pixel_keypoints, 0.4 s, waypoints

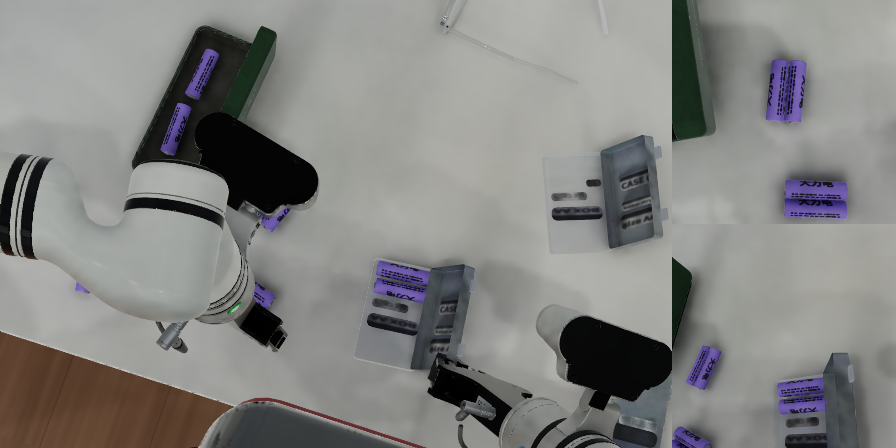R 98 125 955, -36 -23 91, 86 30 41, 9. L -86 78 956, 2 24 97, 84 52 -14, 58. Camera 1017, 0 -23 -97

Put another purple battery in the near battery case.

R684798500603712502625722499 L355610498411687498335604498
